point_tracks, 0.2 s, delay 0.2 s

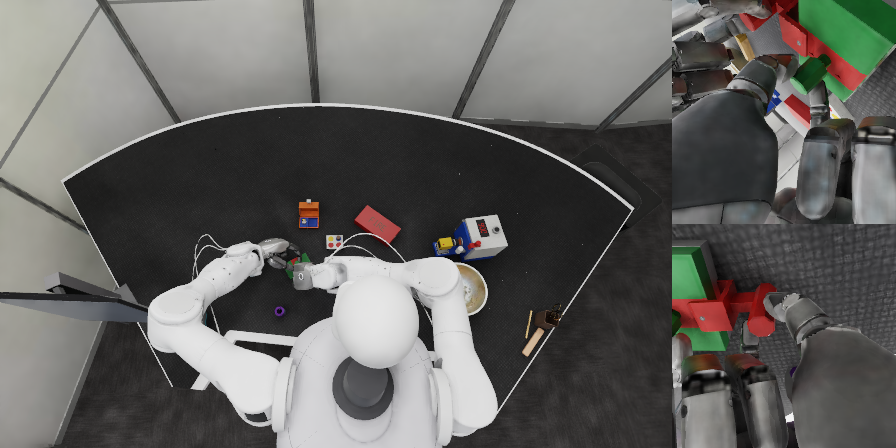R -101 211 1272, 6 15 99, 97 21 -9, 18, tips -49 -83 194, -47 -109 194, -28 -79 95, -8 -80 88, 11 -86 81. L -138 147 1283, 63 61 48, 22 -74 64, 17, tips -46 86 188, -46 113 190, -26 85 90, -5 87 85, 13 92 75. Camera 1293, 0 -40 -92
0: (303.1, 282.7, 1.153)
1: (302.9, 281.0, 1.274)
2: (313.2, 283.4, 1.270)
3: (-0.049, -0.083, 0.194)
4: (-0.047, -0.109, 0.194)
5: (-0.028, -0.079, 0.095)
6: (-0.008, -0.080, 0.088)
7: (0.011, -0.086, 0.081)
10: (274.9, 245.3, 1.225)
11: (299.8, 260.3, 1.295)
12: (296.9, 268.4, 1.272)
13: (-0.046, 0.086, 0.188)
14: (-0.046, 0.113, 0.190)
15: (-0.026, 0.085, 0.090)
16: (-0.005, 0.087, 0.085)
17: (0.013, 0.092, 0.075)

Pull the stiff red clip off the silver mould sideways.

0: (306.7, 288.4, 1.146)
1: (308.0, 286.6, 1.266)
2: (314.7, 288.1, 1.264)
10: (274.9, 245.3, 1.225)
11: (299.3, 261.6, 1.291)
12: (297.3, 267.1, 1.275)
